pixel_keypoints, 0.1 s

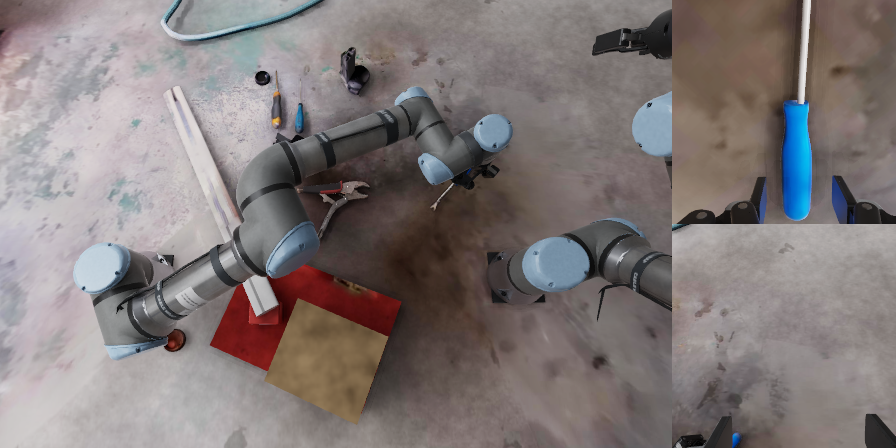R 534 -331 742, -2 -23 97, 100 0 1, 88. L 377 -166 1107, 17 7 98, -76 -63 18, 49. Camera 1060, -1 -27 -96

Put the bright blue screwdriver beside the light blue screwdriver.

R832218500750240500808241500 L640398507621402507643426506
